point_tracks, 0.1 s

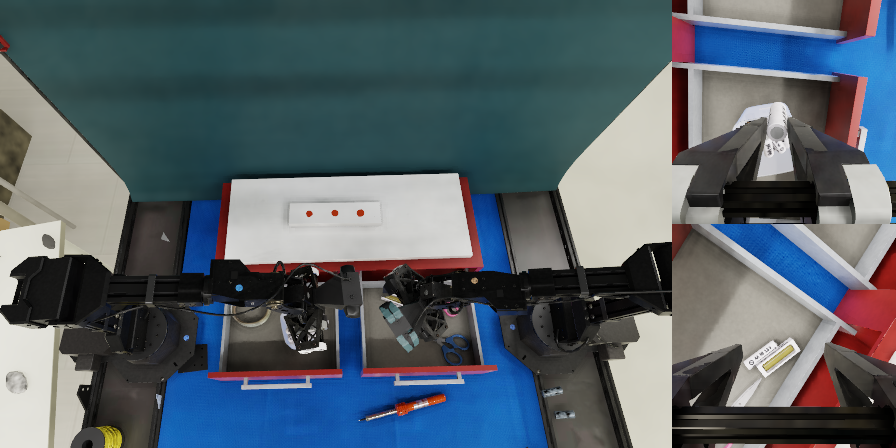R 124 181 860, -44 35 83, -55 -84 6, 61. L -27 187 804, 33 40 85, 12 88 -46, 13. Camera 1012, 0 -41 -91
0: (429.5, 297.7, 0.760)
1: (404.4, 324.8, 0.857)
2: (383.4, 292.8, 0.862)
10: (297.4, 303.4, 0.702)
11: (323.2, 325.8, 0.796)
12: (321.5, 309.3, 0.812)

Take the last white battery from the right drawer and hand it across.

0: (424.2, 294.2, 0.774)
1: (409.3, 320.3, 0.876)
2: (383.6, 292.7, 0.882)
10: (298.8, 301.0, 0.706)
11: (314.0, 323.0, 0.806)
12: (312.1, 310.3, 0.818)
